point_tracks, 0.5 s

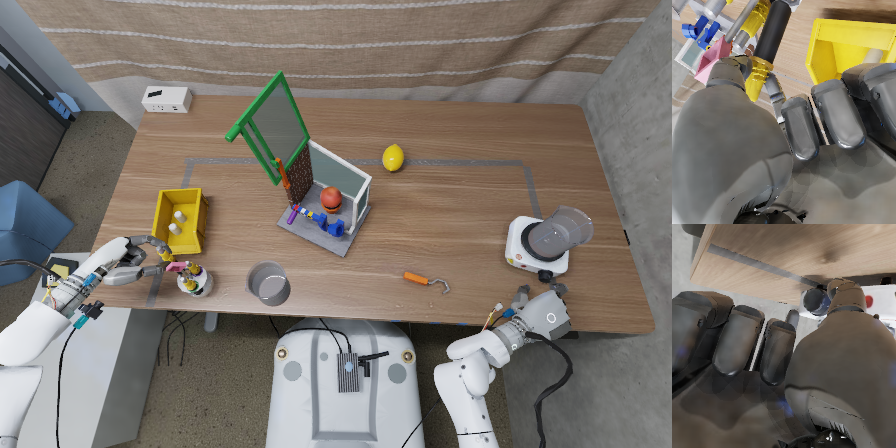R 498 161 823, 45 -10 89, -88 11 46, 42, tips -58 -136 238, -55 -189 239, -26 -143 137, -5 -145 133, 14 -152 126. L -379 78 762, 78 19 60, -26 -77 58, 17, tips -56 156 215, -58 184 217, -29 154 120, -8 155 117, 11 162 110. Camera 863, -2 -42 -91
0: (545.0, 305.6, 0.717)
1: (555.1, 289.8, 0.809)
2: (525.6, 290.2, 0.838)
3: (-0.058, -0.136, 0.238)
4: (-0.055, -0.189, 0.239)
5: (-0.026, -0.143, 0.137)
6: (-0.005, -0.145, 0.133)
7: (0.014, -0.152, 0.126)
10: (105.0, 251.0, 0.690)
11: (168.3, 251.7, 0.773)
12: (167.9, 265.3, 0.751)
13: (-0.056, 0.156, 0.215)
14: (-0.058, 0.184, 0.217)
15: (-0.029, 0.154, 0.120)
16: (-0.008, 0.155, 0.117)
17: (0.011, 0.162, 0.110)

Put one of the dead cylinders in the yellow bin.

0: (544.3, 302.6, 0.730)
1: (557.7, 290.0, 0.818)
2: (527.1, 289.5, 0.850)
4: (-0.055, -0.188, 0.238)
7: (0.014, -0.152, 0.125)
10: (105.0, 251.1, 0.690)
11: (168.3, 253.2, 0.770)
12: (168.0, 263.8, 0.754)
14: (-0.057, 0.184, 0.217)
